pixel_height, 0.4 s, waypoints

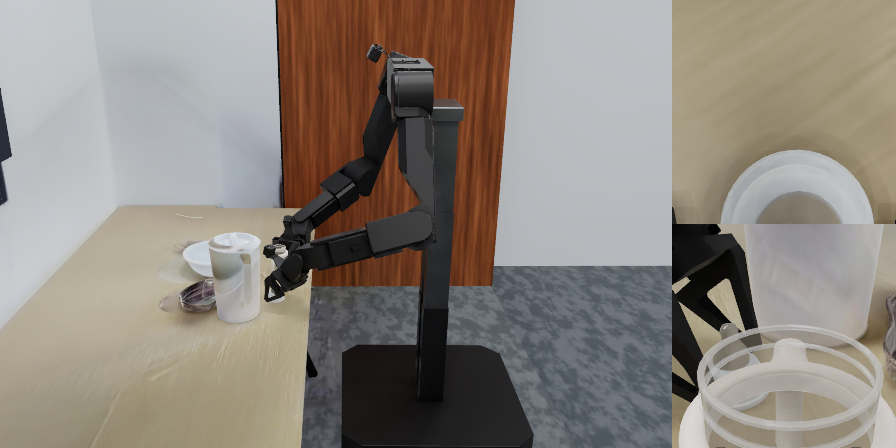R -170 784 1834, -28 5 -96, -96 0 28, 39. L -170 826 1689, -51 80 32, 55 1 83, 69. Base. Camera 846, 0 34 94, 100 0 0

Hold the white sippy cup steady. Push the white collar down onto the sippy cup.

R279260062501501500489 L275292020500500500502 B500500500
